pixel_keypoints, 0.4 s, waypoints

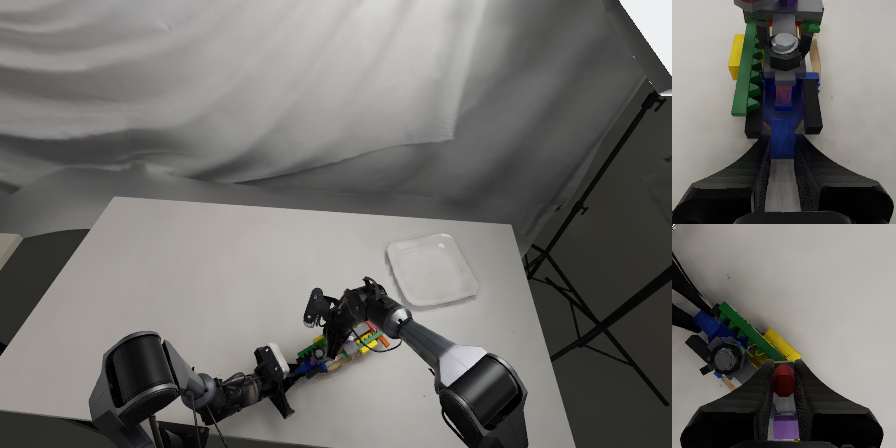R -17 255 850, -35 49 80, 28 -76 59, 14. L -95 358 854, 67 7 74, 52 67 -53, 18. Camera 919, 3 -64 -77

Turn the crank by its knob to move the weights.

R512649489493678492495667483 L420743500464728504459715495
